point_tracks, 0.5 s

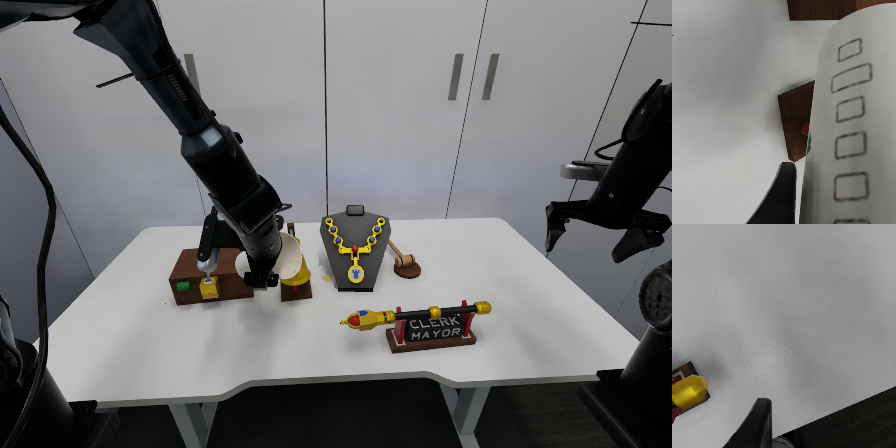R 406 39 514, 8 73 68, 95 15 -27, 91. L -127 67 590, -8 41 91, 0 -91 42, 79. Camera 505, 0 -88 -48
0: (623.6, 189.1, 0.433)
1: (545.3, 242.2, 0.530)
2: (624.5, 254.0, 0.499)
10: (259.3, 235.1, 0.481)
11: (270.7, 235.1, 0.610)
12: (266.0, 285.6, 0.569)

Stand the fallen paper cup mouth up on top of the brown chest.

0: (623.5, 189.2, 0.433)
1: (545.3, 242.3, 0.530)
2: (624.6, 254.0, 0.499)
10: (207.1, 184.9, 0.540)
11: (234.3, 201.7, 0.668)
12: (253.7, 232.3, 0.619)
